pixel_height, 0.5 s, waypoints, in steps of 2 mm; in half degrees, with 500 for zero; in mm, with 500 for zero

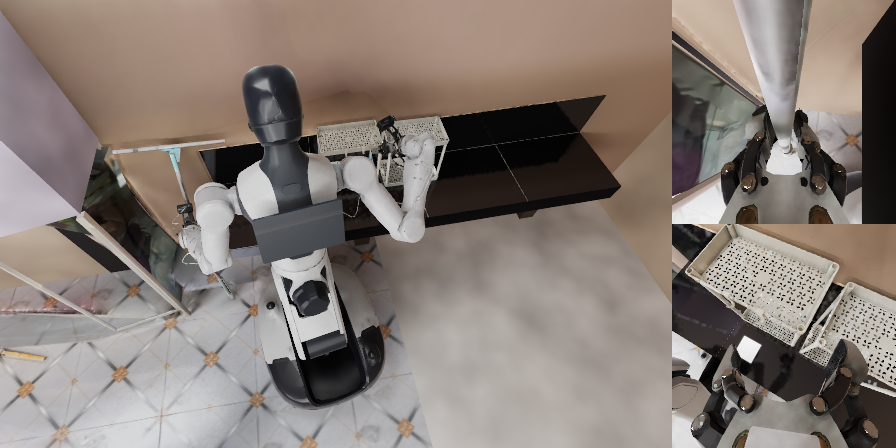R 183 1134 1135, -51 58 64, 78 0 62, 120. L -745 1529 1007, -33 56 76, 94 12 32, 21. Camera 1480, -1 84 54, 100 1 0

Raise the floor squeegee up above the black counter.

L182201075511515510479
